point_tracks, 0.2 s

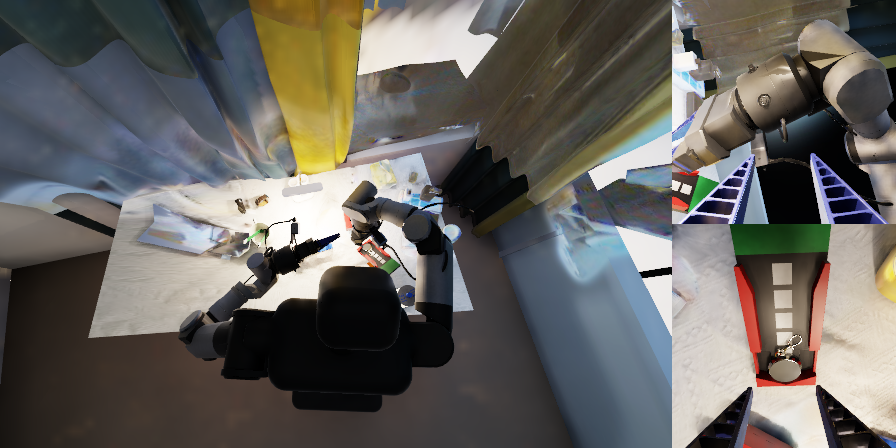R 127 73 1242, 24 56 79, -78 59 -19, 53. L 5 40 1065, 88 -48 3, -4 -13 -99, 50. Camera 1297, 1 -30 -95
0: (362.5, 225.3, 1.147)
1: (374.5, 236.6, 1.249)
2: (360.5, 247.6, 1.235)
10: (306.7, 252.1, 1.061)
11: (337.1, 234.5, 1.031)
12: (337.8, 236.4, 1.100)

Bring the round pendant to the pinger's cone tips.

0: (361.6, 224.4, 1.151)
1: (373.1, 235.6, 1.254)
2: (359.3, 246.4, 1.240)
10: (306.8, 252.2, 1.061)
11: (337.2, 234.5, 1.030)
12: (337.8, 236.4, 1.100)
